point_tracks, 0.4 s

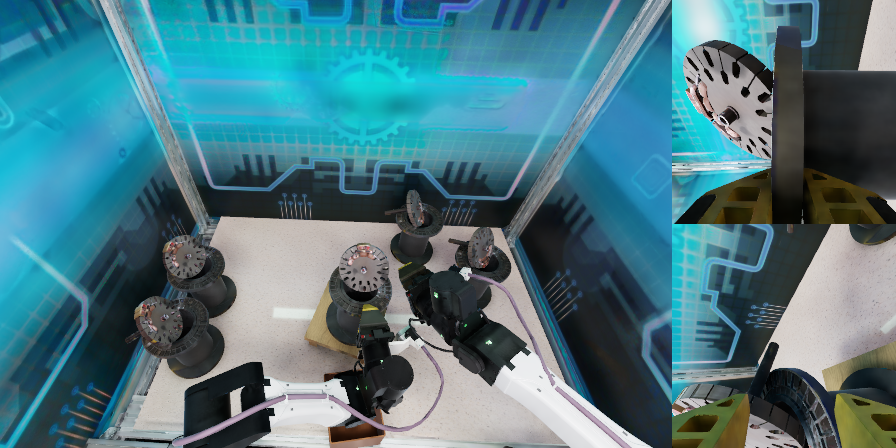R 164 125 715, -26 -34 91, 39 82 42, 42. L 70 197 713, -13 -72 68, -6 69 72, 13. Camera 895, 1 -68 -73
0: (436.9, 309.4, 0.607)
1: (403.9, 268.4, 0.703)
2: (412.0, 288.6, 0.728)
10: (378.9, 364.7, 0.632)
11: (365.9, 314.2, 0.725)
12: (367.9, 307.0, 0.702)

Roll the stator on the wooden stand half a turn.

0: (373.2, 312.9, 0.562)
1: (364.0, 269.0, 0.668)
2: (375.1, 292.5, 0.684)
10: (378.0, 366.7, 0.647)
11: (363.7, 315.7, 0.735)
12: (364.6, 311.6, 0.720)
